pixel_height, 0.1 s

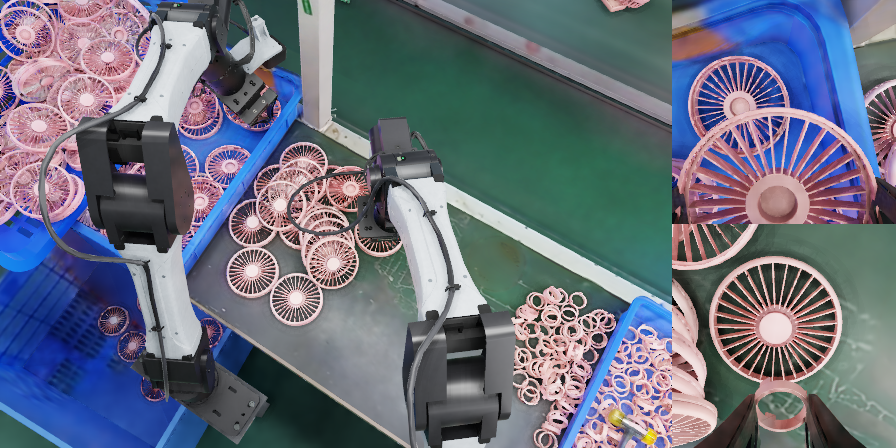R 83 797 313, -1 100 10, 100 0 6, 25. L -150 749 537, 21 95 22, 72 0 -70, 88. Camera 868, 0 93 38, 100 0 0

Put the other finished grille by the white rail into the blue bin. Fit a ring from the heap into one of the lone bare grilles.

R387229072501501499495 L243081126501504497493
